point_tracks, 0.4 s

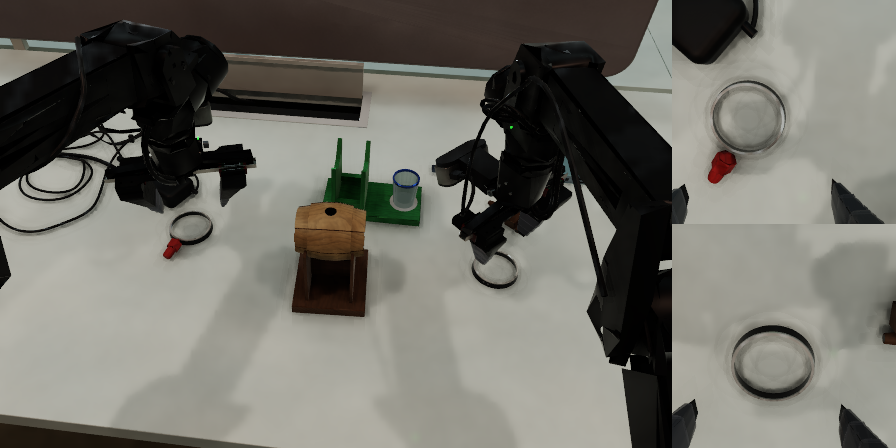R 209 24 740, 0 69 73, 80 -44 41, 74. L -185 -27 761, -4 52 85, 99 -11 11, 74. Camera 611, 0 -69 -73
0: (525.7, 170.7, 0.653)
1: (477.3, 260.4, 0.721)
2: (528.5, 226.2, 0.760)
10: (173.2, 143.0, 0.658)
11: (228.4, 198.9, 0.766)
12: (154.4, 206.9, 0.755)

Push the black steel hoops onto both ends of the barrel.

0: (525.7, 170.1, 0.652)
1: (477.7, 259.6, 0.721)
2: (528.3, 225.6, 0.759)
10: (168.1, 143.7, 0.674)
11: (223.5, 199.4, 0.780)
12: (151.1, 207.8, 0.770)
